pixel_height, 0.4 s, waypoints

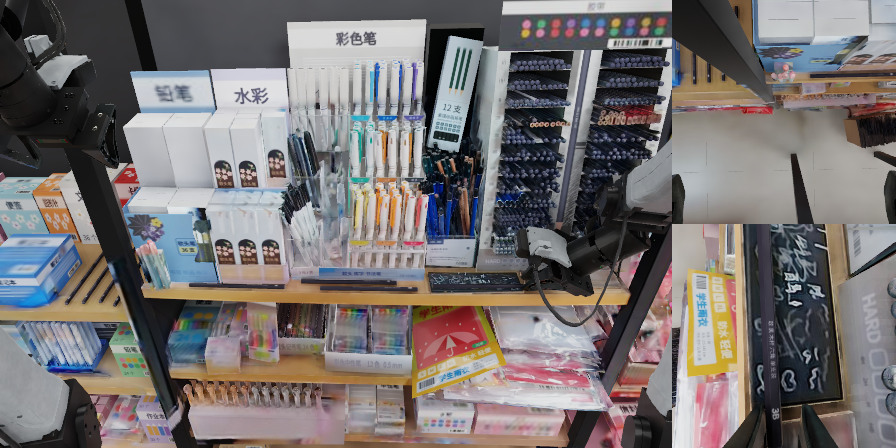R 321 552 623, -54 77 34, 10 -34 94, 18. L -338 256 539, 1 90 44, 100 1 -5, 98. Camera 570, -2 56 83, 100 3 0

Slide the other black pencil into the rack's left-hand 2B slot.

R530288008496501501495 L073158315
